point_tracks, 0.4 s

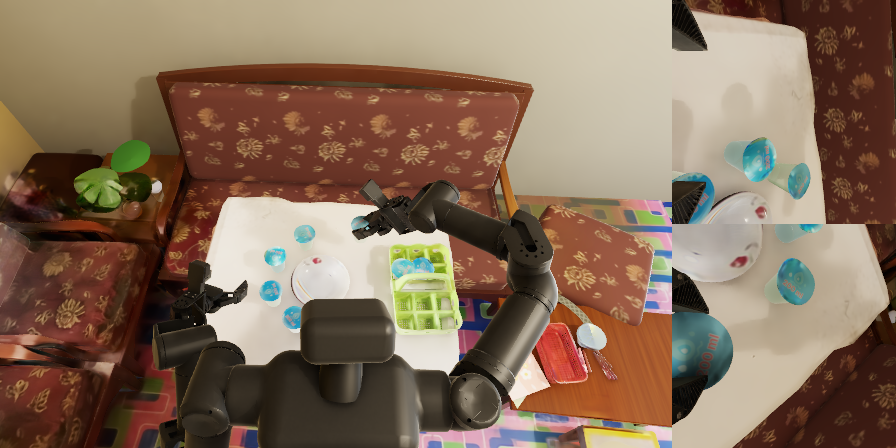R 82 6 1292, -46 16 87, 60 -67 44, 56. L -307 152 1193, 26 -32 91, 95 24 -19, 108. Camera 1232, 0 -55 -84
0: (383.3, 219.2, 1.187)
1: (355.0, 234.0, 1.275)
2: (368.7, 217.7, 1.308)
10: (208.8, 295.7, 1.084)
11: (251.1, 281.7, 1.181)
12: (211.5, 270.0, 1.205)

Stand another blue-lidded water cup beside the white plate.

0: (364.3, 221.7, 1.213)
1: (339.1, 235.4, 1.302)
2: (349.8, 222.1, 1.330)
